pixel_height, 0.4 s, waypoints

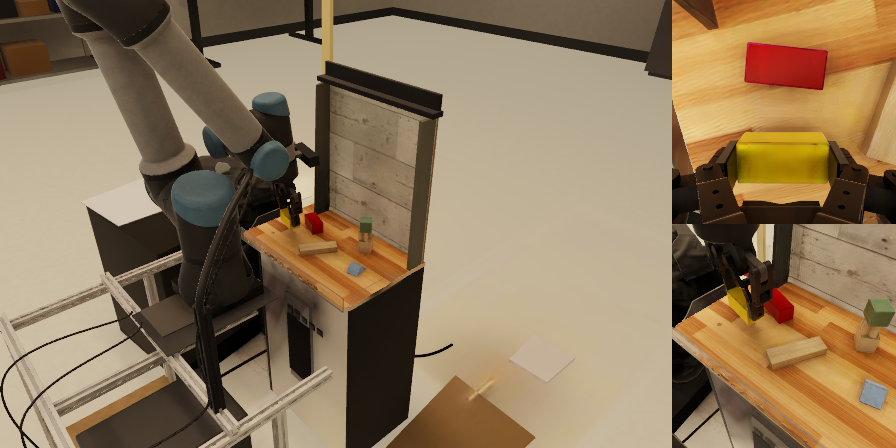R -112 655 1127, 10 99 5, 47 -1 -88, 57. Camera 713, 0 52 86, 100 0 0

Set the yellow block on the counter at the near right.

R289207079500500500460
